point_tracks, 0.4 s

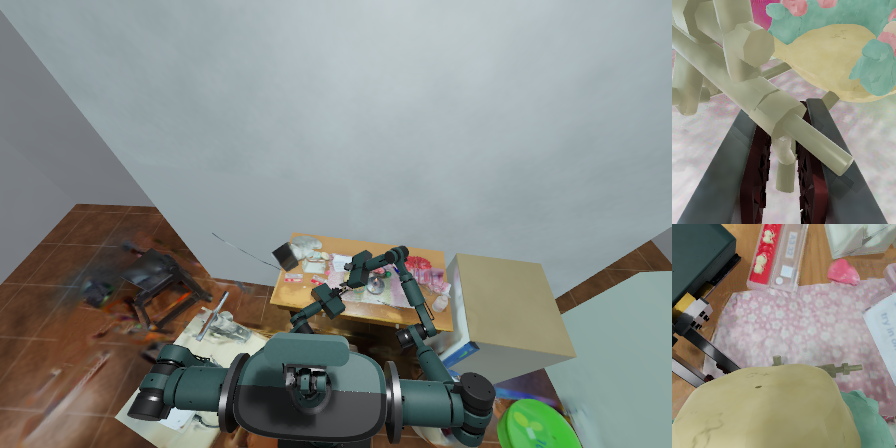R 39 232 1178, -61 39 69, 23 -75 62, 86. L 42 314 1232, 73 -25 64, 63 60 -48, 8. Camera 1177, 0 -63 -78
0: (362.6, 268.3, 1.095)
1: (342.1, 285.9, 1.145)
2: (347.0, 265.4, 1.211)
10: (325.7, 301.6, 1.156)
11: (346.7, 292.5, 1.226)
12: (343.0, 288.3, 1.239)

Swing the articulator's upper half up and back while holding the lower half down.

0: (365.5, 268.8, 1.096)
1: (344.0, 286.2, 1.143)
2: (348.2, 265.7, 1.208)
10: (325.8, 302.1, 1.156)
11: (346.3, 292.6, 1.228)
12: (343.6, 289.5, 1.237)
